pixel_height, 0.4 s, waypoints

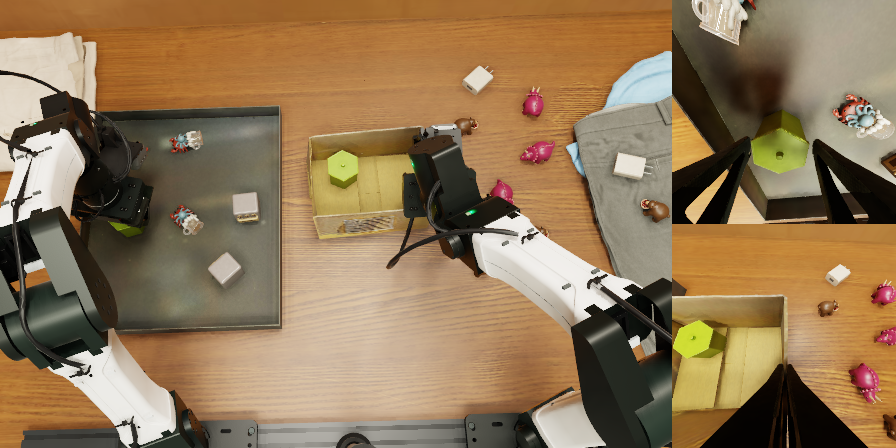R 138 809 372, -4 75 66, 100 -1 7, 4. L -349 856 328, 0 100 -1, 98 0 -19, 67. Camera 898, -1 94 34, 100 1 0

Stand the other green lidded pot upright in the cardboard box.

R429177090500500500496 L126216039500500500499
